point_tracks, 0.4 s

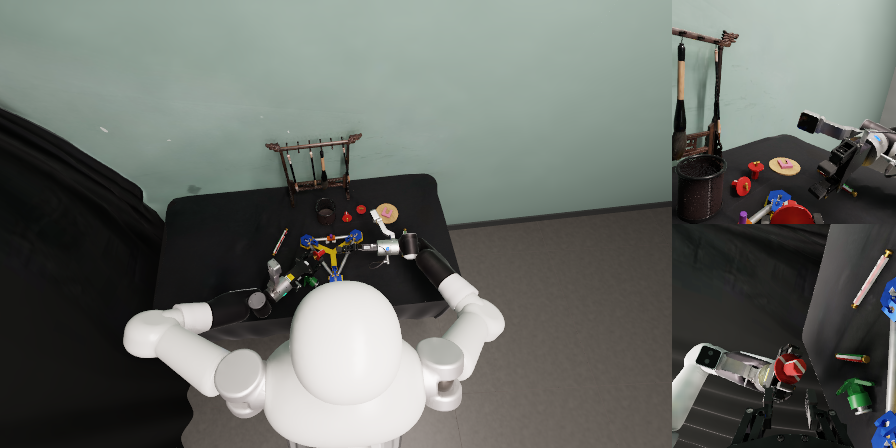R 17 95 1177, -100 5 4, 5 27 96, 31. L -75 123 1176, 72 -60 36, 69 55 -47, 41. Camera 1267, -2 -44 -90
0: (373.2, 248.2, 1.173)
1: (340.3, 248.4, 1.152)
2: (340.8, 251.0, 1.201)
10: (290.6, 278.9, 1.133)
11: (321.2, 262.4, 1.162)
12: (310.2, 252.5, 1.190)

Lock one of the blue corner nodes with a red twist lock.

0: (374.0, 248.2, 1.183)
1: (341.9, 247.9, 1.155)
2: (341.5, 251.4, 1.204)
10: (295.8, 278.7, 1.140)
11: (322.5, 258.3, 1.167)
12: (319.0, 254.9, 1.177)
